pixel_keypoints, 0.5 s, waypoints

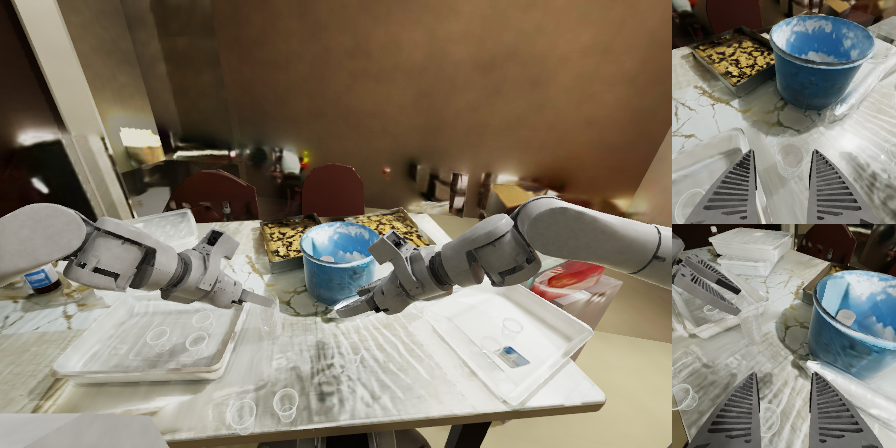R 37 177 613, -56 43 71, 61 -37 70, 70. L -193 174 644, 29 41 87, 90 19 -39, 74. Base. Camera 586, 0 -89 -46

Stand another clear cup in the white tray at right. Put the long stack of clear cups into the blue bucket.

R558651483507688478531645489 L395588516444615508411596516 B500500500
